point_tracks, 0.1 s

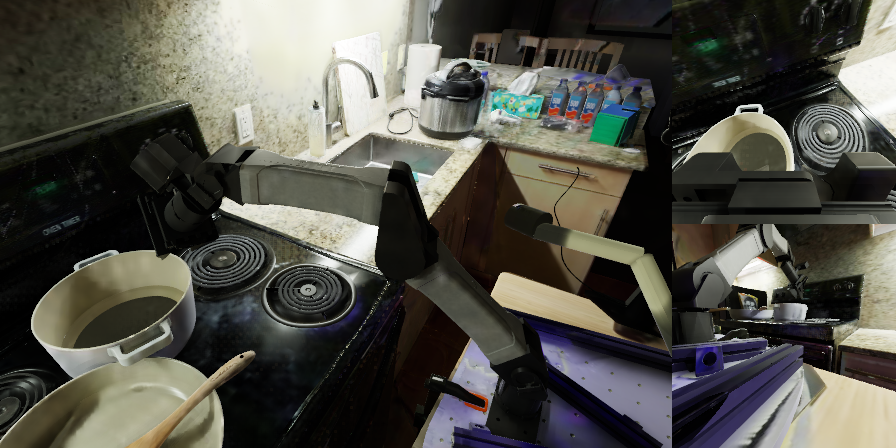R -280 48 696, -57 24 79, 75 -24 61, 50. Camera 629, 0 -83 -55
0: (197.6, 236.5, 0.601)
1: (157.7, 257.0, 0.674)
2: (197.4, 245.8, 0.717)

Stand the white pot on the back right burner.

0: (198.4, 236.1, 0.603)
1: (159.5, 256.5, 0.678)
2: (199.1, 245.5, 0.720)
